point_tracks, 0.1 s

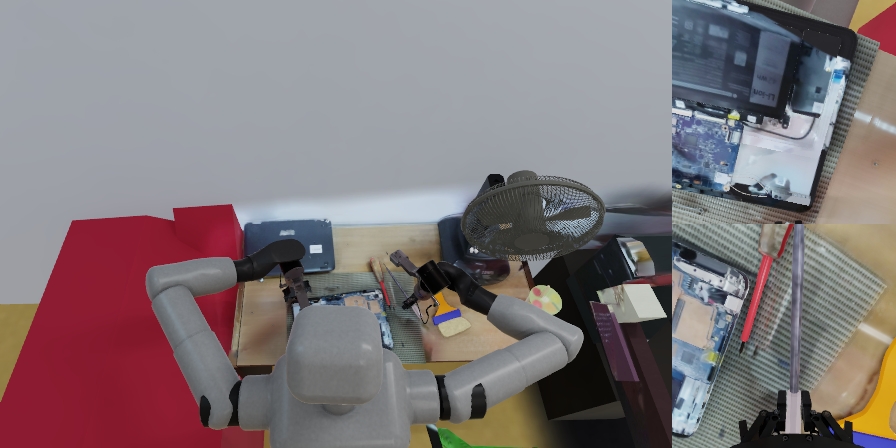R 249 260 1295, -6 45 89, 85 -45 28, 14. L -124 238 1306, 1 54 84, -92 33 -20, 12. Camera 1293, -1 -54 -84
0: (421.2, 292.8, 1.188)
1: (407.8, 306.0, 1.290)
2: (416.0, 300.9, 1.299)
10: (294.8, 280.8, 1.205)
11: (293.8, 297.9, 1.302)
12: (302.8, 294.3, 1.309)

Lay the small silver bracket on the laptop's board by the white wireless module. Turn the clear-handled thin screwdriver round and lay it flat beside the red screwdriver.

0: (420.8, 290.2, 1.188)
1: (409.0, 303.1, 1.291)
2: (413.4, 299.5, 1.298)
10: (305.5, 284.5, 1.196)
11: (305.3, 300.7, 1.294)
12: (311.1, 298.5, 1.298)
